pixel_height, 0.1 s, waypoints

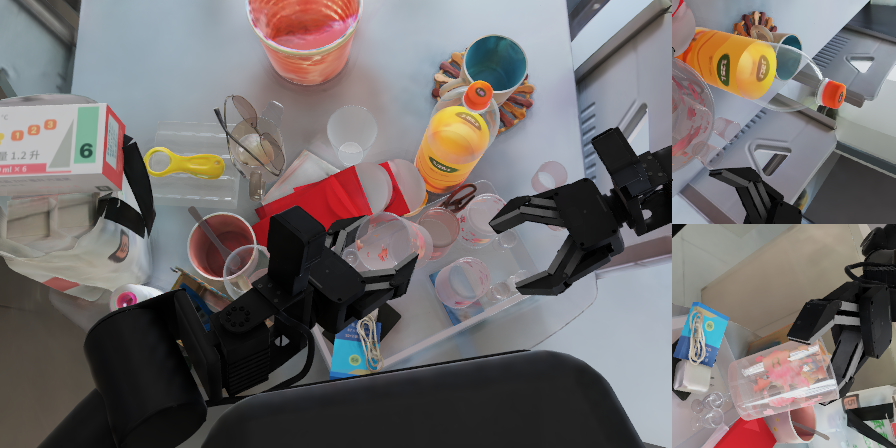R 203 683 124, -84 43 -34, -20 34 92, 78. L 58 657 134, 71 42 56, 70 -32 -64, 68. Camera 898, 0 97 23, 100 0 0

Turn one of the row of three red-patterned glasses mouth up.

R511259212505497495501 L390242238500503506486
